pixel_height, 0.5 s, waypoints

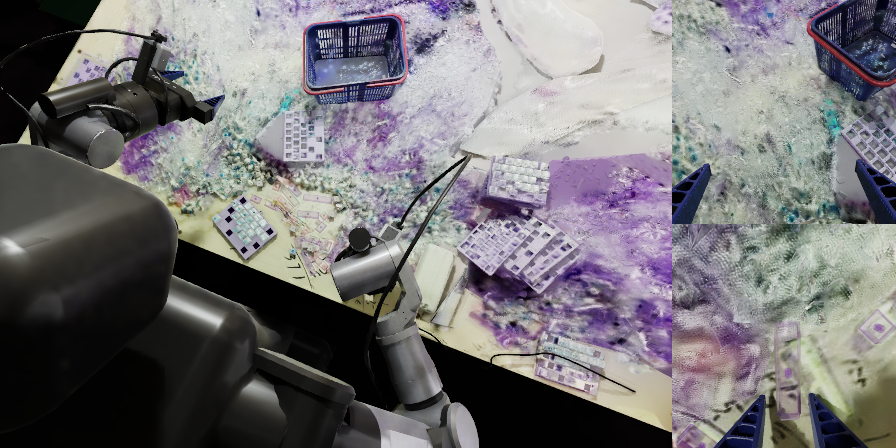R 76 907 88, 9 98 15, 84 0 -53, 32. L -279 705 453, 44 57 69, 85 -2 -52, 103. Camera 925, 0 98 22, 100 0 0

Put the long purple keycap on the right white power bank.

R369273015500500500496
